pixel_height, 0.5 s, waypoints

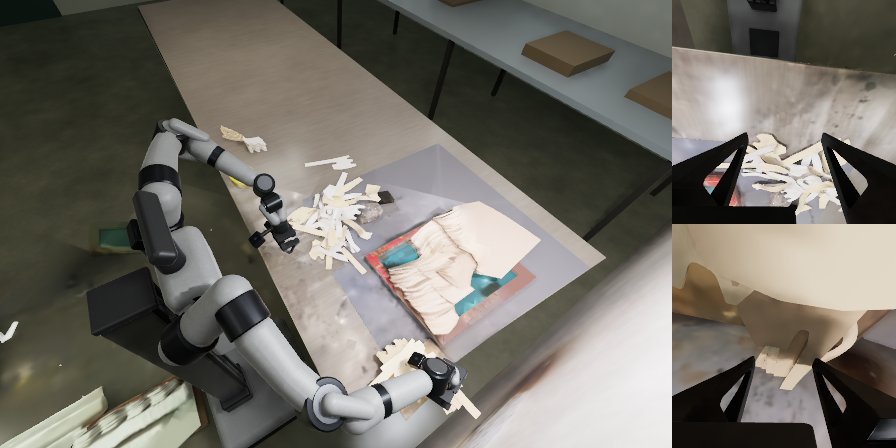R 324 1007 159, 23 95 -20, 63 1 78, 72. L -183 934 626, 0 100 0, -59 0 81, 90. Camera 1046, 0 80 61, 100 -1 0

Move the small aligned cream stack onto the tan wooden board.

R445392025502499500459 L284242112500500500501
